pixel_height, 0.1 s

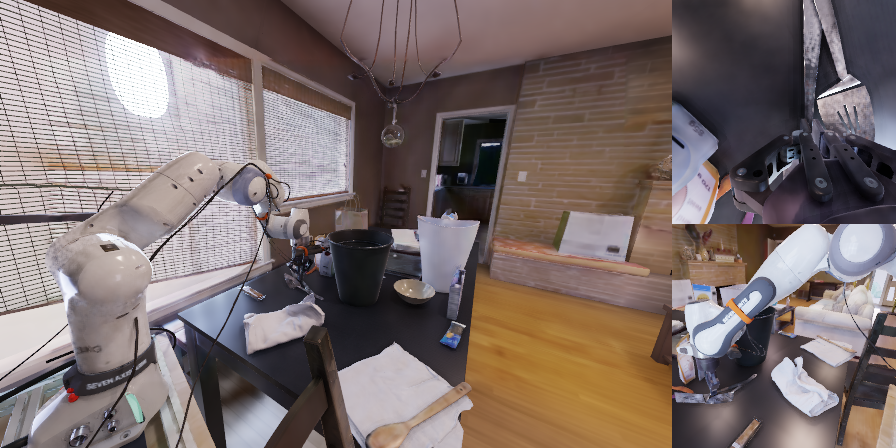R -168 519 1063, 0 100 0, -87 0 -49, 11. Camera 544, 0 23 97, 100 -1 0

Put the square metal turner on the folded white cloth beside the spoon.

R300278021500499500489
